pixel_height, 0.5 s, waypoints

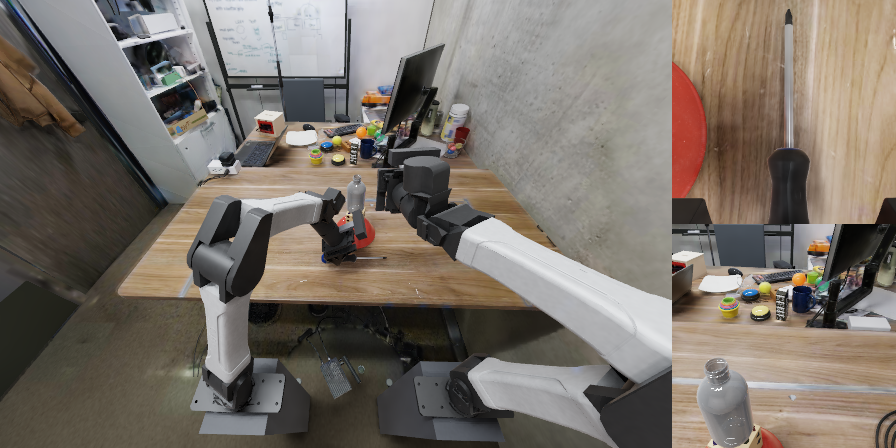R 142 366 445, -6 28 96, 100 -1 7, 60. L -4 590 403, 46 89 -1, 4 -3 -100, 30. Camera 632, -1 73 69, 100 1 0

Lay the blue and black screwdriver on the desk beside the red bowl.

R394196268499500500499 L342262014501508497484
